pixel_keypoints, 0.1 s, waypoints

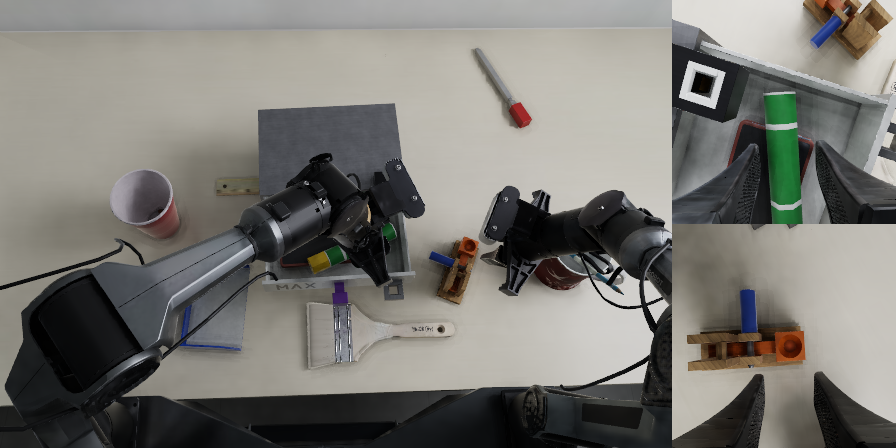R 247 36 822, -37 16 92, 41 -85 32, 35. L 46 21 760, 24 22 95, 41 86 -31, 40. Camera 848, 2 -36 -93

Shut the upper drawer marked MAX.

R713518500651556501661514499 L513483463541537470523486468
